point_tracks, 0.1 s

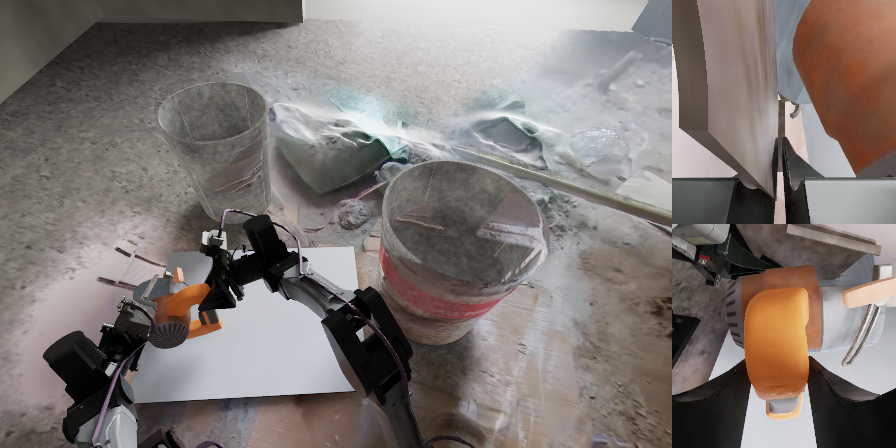R -287 161 748, -94 33 -9, -27 -58 77, 40. L -443 239 750, -17 -37 91, 88 37 31, 3. Camera 849, 3 -63 -77
0: (256.4, 279.4, 0.758)
1: (202.7, 309.3, 0.725)
2: (203.3, 288.6, 0.771)
10: (107.5, 377.7, 0.640)
11: (136.9, 336.1, 0.753)
12: (125.6, 333.3, 0.746)

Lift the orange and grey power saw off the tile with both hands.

0: (247.2, 273.8, 0.720)
1: (189.9, 297.8, 0.698)
2: (189.6, 289.9, 0.711)
10: (88.5, 371.2, 0.616)
11: (120.8, 325.0, 0.725)
12: (110.6, 322.0, 0.717)
